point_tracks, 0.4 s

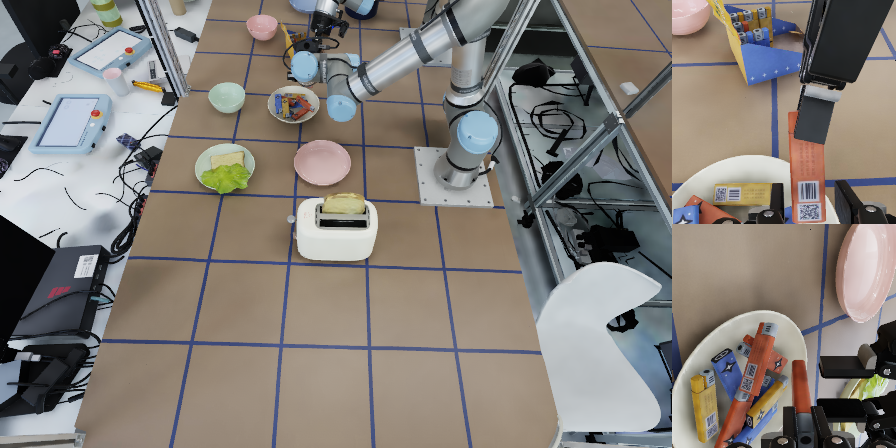R -93 -571 1281, -30 92 26, 4 28 -96, 12. L -98 -518 1269, -3 -27 96, 100 3 4, 37. Camera 999, 5 -49 -87
0: (319.9, 31.6, 1.251)
1: (310.6, 67.3, 1.297)
2: (310.3, 66.0, 1.266)
10: (307.1, 75.3, 1.153)
11: (316.6, 80.1, 1.270)
12: (300.8, 79.4, 1.267)

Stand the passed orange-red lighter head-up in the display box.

0: (319.3, 24.6, 1.258)
1: (309.7, 60.0, 1.308)
2: (309.8, 59.7, 1.289)
10: (303.8, 74.0, 1.147)
11: (313.3, 84.1, 1.267)
12: (298.0, 79.4, 1.263)
